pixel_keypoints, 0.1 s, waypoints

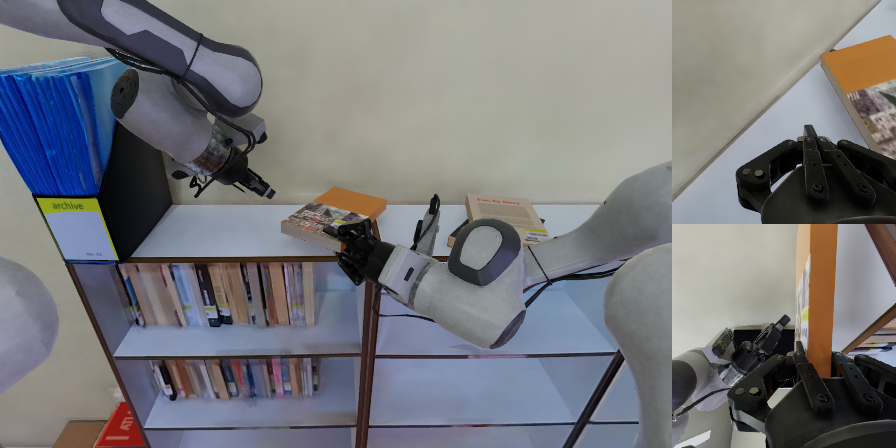R -10 25 698, -72 -35 60, -2 87 49, 25. L -145 -68 791, 44 34 83, 68 48 -55, 0. Camera 715, 1 -87 -50

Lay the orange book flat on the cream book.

R571542466518498477517512460 L394434468443474457426456486
